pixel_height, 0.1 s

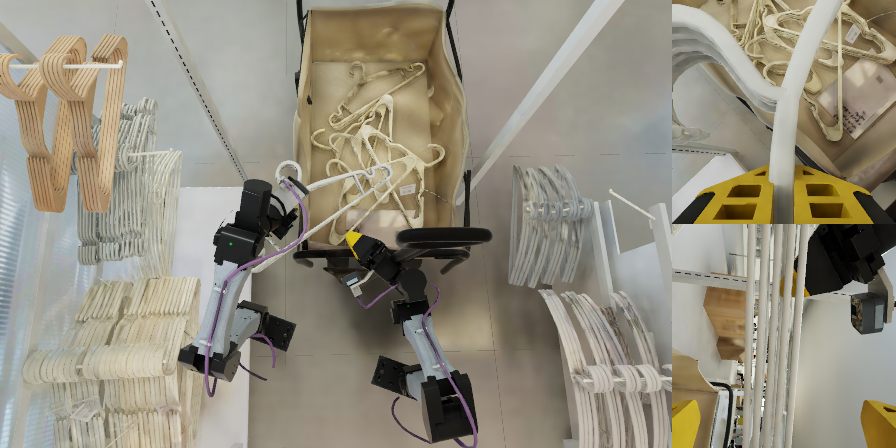R 40 1063 265, -78 -9 62, -2 -99 -17, 79. L -106 1045 345, 38 73 56, 73 13 -67, 4. Camera 1658, 0 96 27, 100 -1 0

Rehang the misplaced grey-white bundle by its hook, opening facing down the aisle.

R351238595500500500501 L289205612499498498496
